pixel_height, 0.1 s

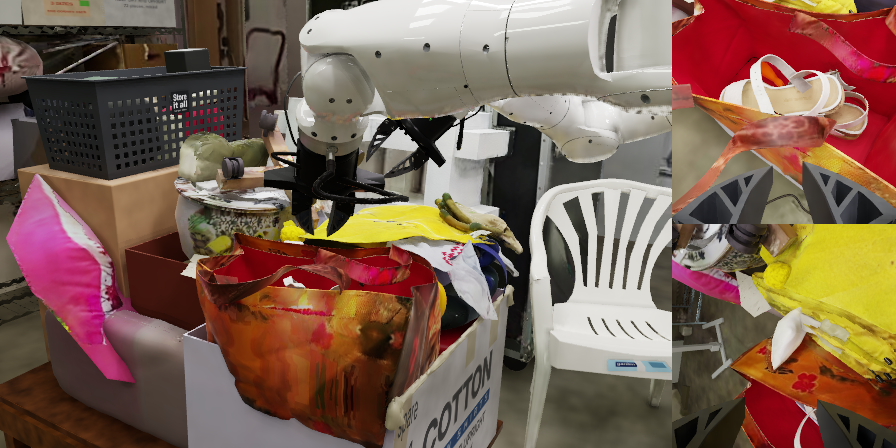R 73 210 1063, -69 70 20, 69 71 -12, 39. L -23 240 789, -10 84 54, 99 6 8, 27. Camera 764, 0 29 96, 100 1 0

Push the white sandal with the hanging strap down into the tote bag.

R378166554500500500501 L318241488485510488486
